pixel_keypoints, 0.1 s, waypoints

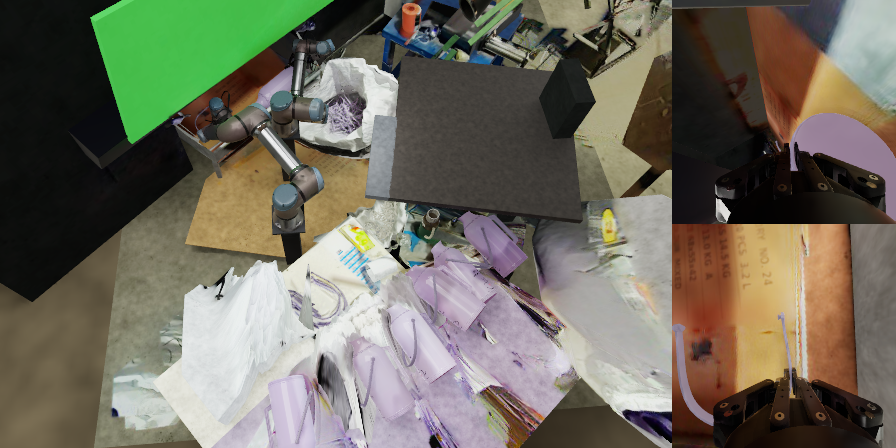R -686 -551 3016, -12 33 94, 70 69 -16, 6. L -306 -970 3139, -89 40 19, 43 67 60, 8. Camera 2481, 1 -46 -89

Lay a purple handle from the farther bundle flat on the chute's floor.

R386349507387365506388366507 L468255500451270498451268502
